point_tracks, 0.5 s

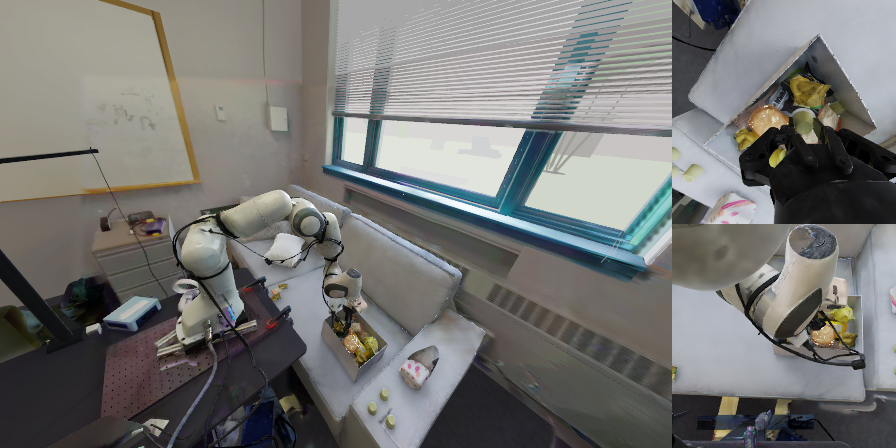R 62 534 1054, -6 90 44, 11 -43 90, 36. Camera 1075, 6 -89 -45
0: (349.7, 307.7, 1.002)
1: (347.3, 328.4, 1.029)
2: (347.8, 319.2, 1.079)

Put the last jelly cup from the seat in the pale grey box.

0: (350.8, 310.8, 1.016)
1: (348.4, 328.8, 1.055)
2: (348.9, 323.4, 1.085)
